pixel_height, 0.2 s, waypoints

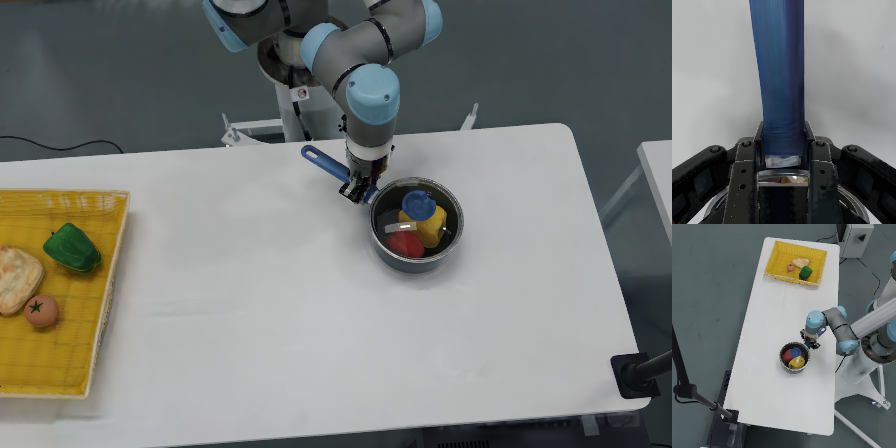R 38 946 531, -1 100 1, 60 0 80, 35. Camera 1020, -2 90 44, 100 2 0

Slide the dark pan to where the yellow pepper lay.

R377186077500500499465
